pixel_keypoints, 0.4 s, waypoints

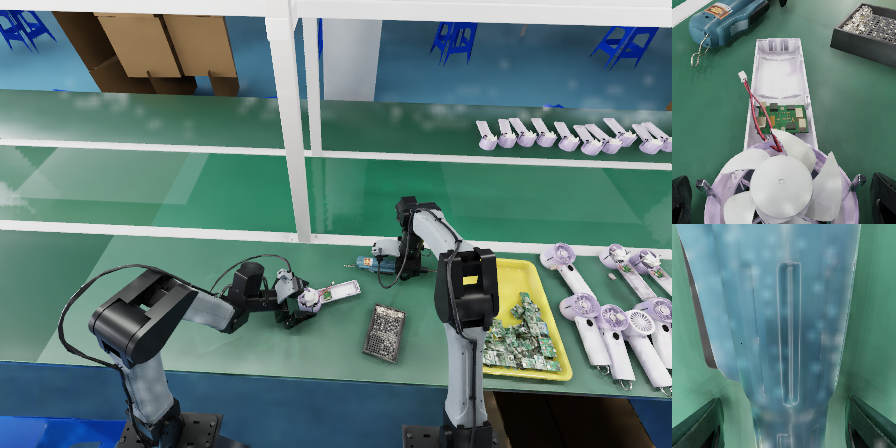R 203 133 938, 0 64 77, 15 -76 64, 61. L -78 205 861, 87 8 48, 27 75 -61, 92. Camera 832, 1 -63 -78

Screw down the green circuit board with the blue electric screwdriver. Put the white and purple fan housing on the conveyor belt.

R575530498567585496568547502 L430614500477640499468583505
